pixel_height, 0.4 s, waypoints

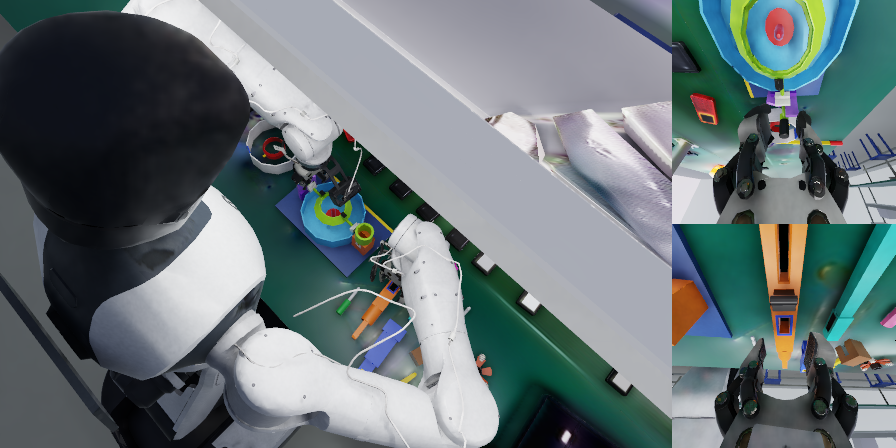R 139 1076 238, -8 99 -12, 78 -1 -63, 56. L -63 1002 490, -7 100 6, -74 -1 -67, 33. Camera 1131, 0 94 35, 100 0 0

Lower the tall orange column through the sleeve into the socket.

R394287055500500500499 L303161173503525501493
